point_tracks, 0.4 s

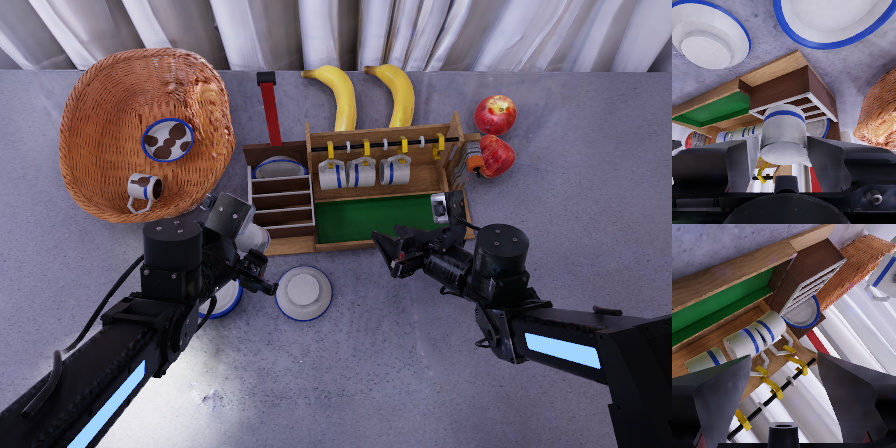R 81 16 747, -71 -40 58, -67 12 -73, 55. L -129 26 726, 33 -34 88, -89 -43 17, 44. Camera 804, 1 -40 -92
0: (456.6, 270.6, 0.677)
1: (403.2, 231.2, 0.774)
2: (374.3, 237.9, 0.719)
10: (201.7, 276.7, 0.620)
11: (230.0, 232.0, 0.731)
12: (267.0, 250.9, 0.720)

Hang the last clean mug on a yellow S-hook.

0: (456.0, 271.9, 0.679)
1: (402.6, 232.8, 0.776)
2: (373.5, 239.7, 0.720)
10: (242.5, 261.3, 0.678)
11: (305.4, 223.8, 0.749)
12: (312.5, 234.5, 0.745)
